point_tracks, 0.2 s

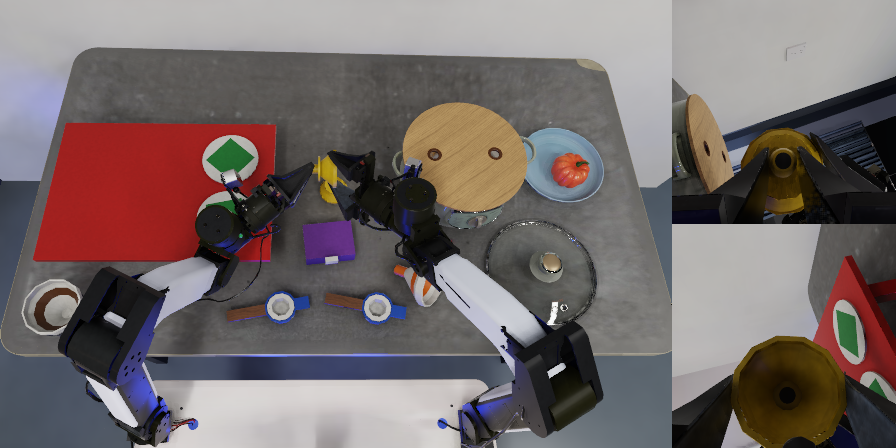R -6 -95 845, -72 -56 41, -2 61 79, 64. L -48 -94 844, 76 -64 7, 3 -7 -100, 15. Camera 993, 3 -38 -92
0: (385.1, 207.0, 0.796)
1: (333.2, 152.1, 0.812)
2: (332.4, 185.9, 0.878)
10: (255.1, 214.2, 0.836)
11: (308.1, 168.4, 0.827)
12: (308.6, 172.2, 0.862)

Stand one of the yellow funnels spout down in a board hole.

0: (385.1, 206.8, 0.795)
1: (333.1, 155.1, 0.817)
2: (332.4, 183.1, 0.873)
10: (255.0, 214.2, 0.836)
11: (308.2, 169.2, 0.835)
12: (308.5, 171.3, 0.854)
